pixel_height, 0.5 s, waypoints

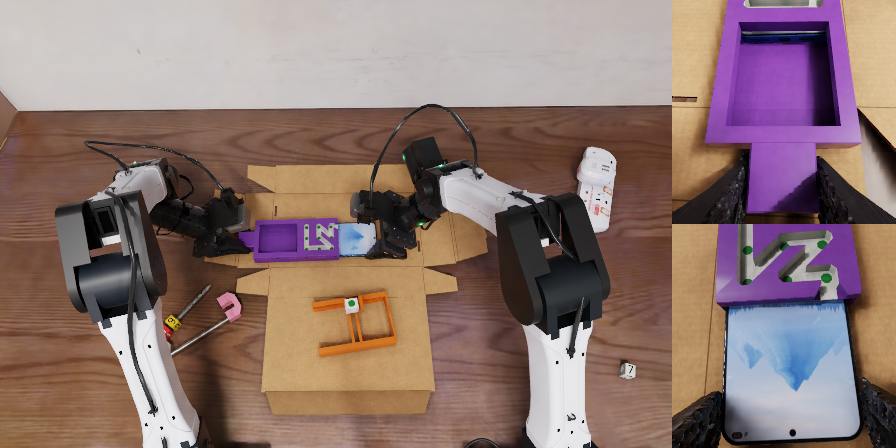R 57 795 425, -63 78 -1, -1 0 100, 75. L -186 800 419, 72 70 2, 3 -1 -100, 34. Camera 818, -1 87 50, 100 1 0

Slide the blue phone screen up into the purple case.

R356236023499500501459 L245244012498501502466
